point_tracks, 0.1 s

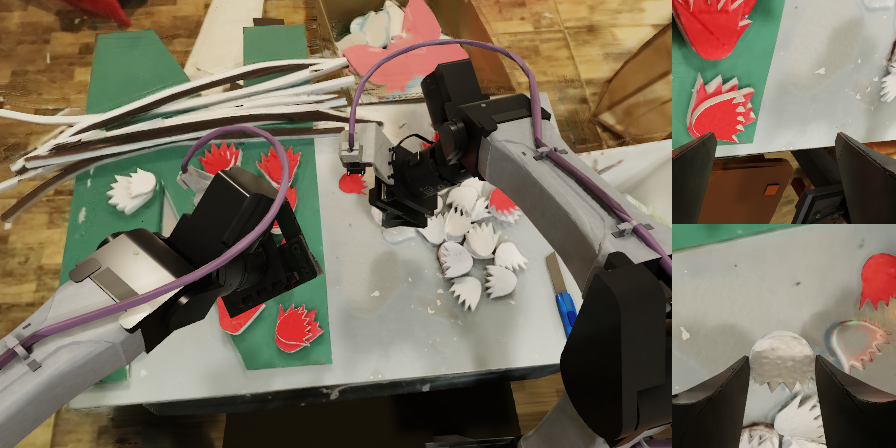R 75 -22 672, -62 29 73, 8 -90 42, 42. L -60 70 588, 28 -3 96, 86 -43 -27, 77. Camera 700, 0 -37 -93
0: (452.1, 180.2, 0.585)
1: (385.9, 228.1, 0.659)
2: (387.4, 190.8, 0.685)
10: (245.5, 295.2, 0.472)
11: (321.2, 262.7, 0.575)
12: (258.9, 292.8, 0.601)

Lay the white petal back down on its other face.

0: (463.4, 187.2, 0.563)
1: (379.4, 223.4, 0.623)
2: (386.0, 188.5, 0.651)
10: (220.1, 285.6, 0.469)
11: (318.2, 257.2, 0.553)
12: (256.7, 295.7, 0.596)
